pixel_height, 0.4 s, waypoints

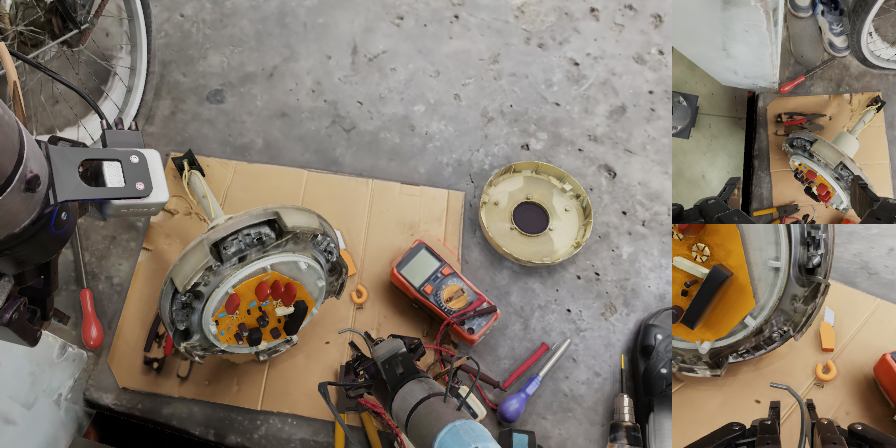R 43 963 201, -36 72 59, 85 0 52, 22. L -221 502 174, -7 100 5, 23 -4 97, 88. Camera 1035, 0 92 39, 100 0 0

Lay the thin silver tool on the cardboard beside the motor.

R365343066500500500478 L078265533500500500499
